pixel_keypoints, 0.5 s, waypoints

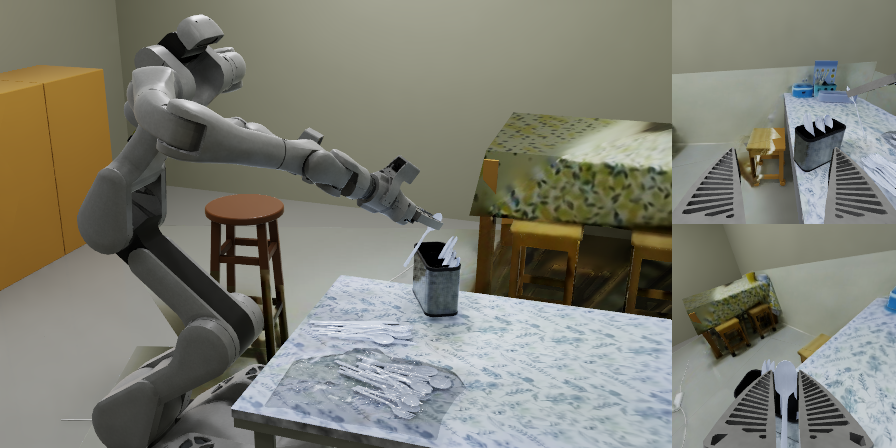R 228 -8 1835, 68 30 67, 50 48 -72, 30. L 64 -97 2112, 88 42 -21, -36 31 -88, 119. Camera 873, 0 -94 -34

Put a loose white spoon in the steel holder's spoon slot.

R588472503613470503626480507
